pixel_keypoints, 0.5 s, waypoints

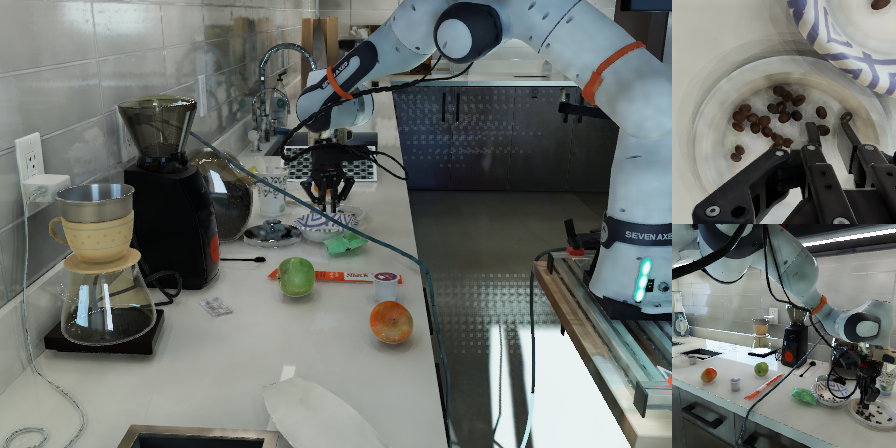R -18 -26 1668, 3 96 28, -95 11 -29, 21. Camera 490, 0 -96 -30

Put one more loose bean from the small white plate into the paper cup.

R491418502499487502486490503
